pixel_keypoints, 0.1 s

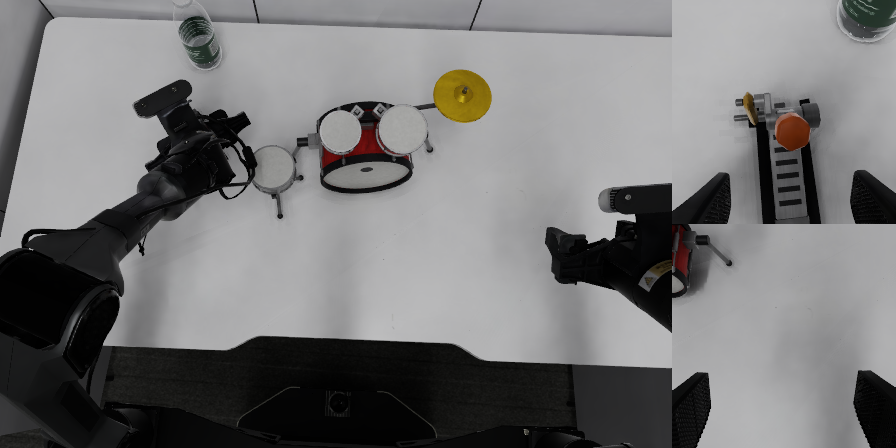R 290 13 609, -7 -33 94, 99 -9 5, 76. L -223 -140 848, -27 -30 91, 86 -50 9, 62. Camera 864, 0 -27 -96

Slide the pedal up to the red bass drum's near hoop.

R818584500713523500790512500 L370393513387357513341398509
